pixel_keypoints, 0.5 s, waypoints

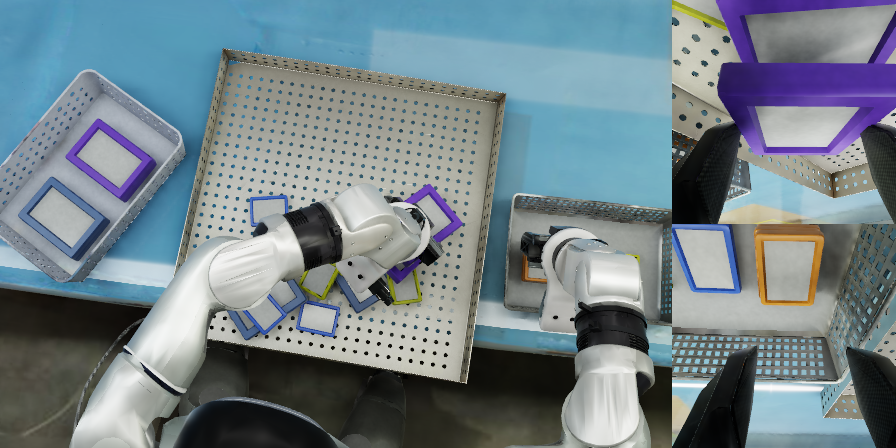R 269 24 894, 4 -14 99, -100 -7 3, 50. L 97 6 909, 26 -5 96, -62 -77 13, 65. Camera 966, 0 -19 -98

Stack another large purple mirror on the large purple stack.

R691506469692480475632480470 L500460504492428503539471509
